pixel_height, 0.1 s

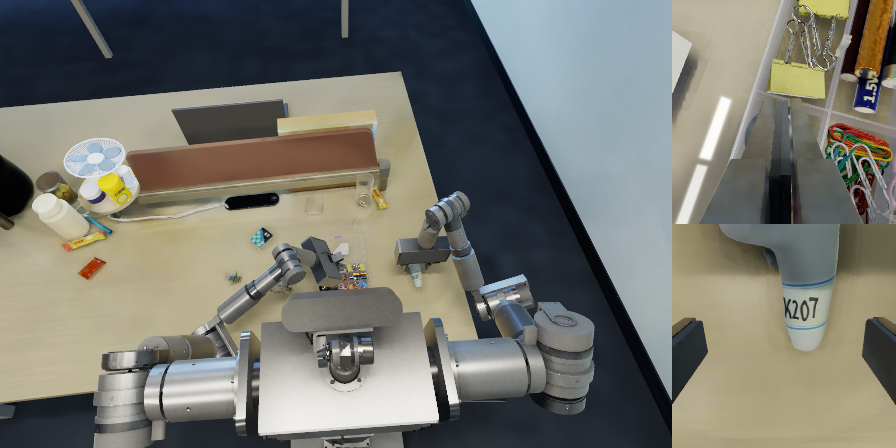R 231 1146 512, -1 100 0, 100 1 6, 62. L -5 1205 541, 54 82 22, 38 0 -92, 0. Camera 1237, -2 86 51, 100 2 0

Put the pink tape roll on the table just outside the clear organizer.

R416267091500500500501 L342267028500500500500
